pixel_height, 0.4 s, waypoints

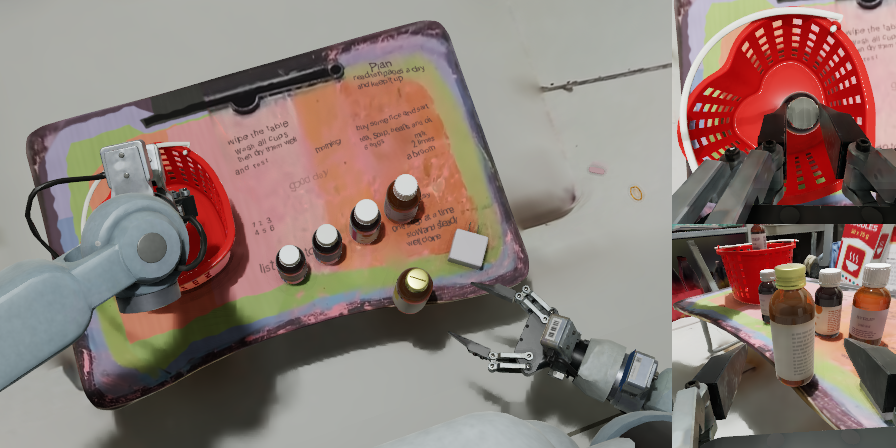R 171 1113 189, -88 17 44, 44 0 90, 73. L -215 1014 307, -12 91 41, 97 1 24, 22. Camera 1204, 0 96 27, 100 0 0

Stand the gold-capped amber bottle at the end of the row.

R465311091500500500501 L201266226501515499478
